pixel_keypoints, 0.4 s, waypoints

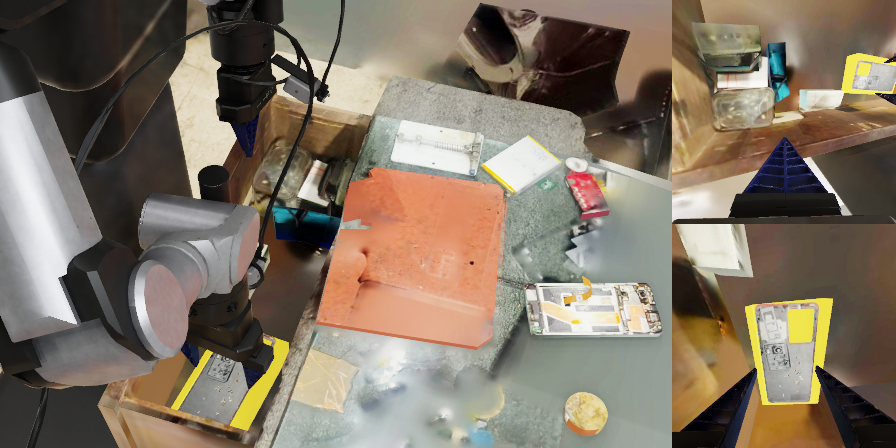R -151 197 1121, -1 62 78, 92 32 -24, 80. L -128 -108 1242, 5 82 57, -32 55 -77, 0. Camera 869, 0 -62 -78

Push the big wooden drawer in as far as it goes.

R381646497359697497422736498 L405281500
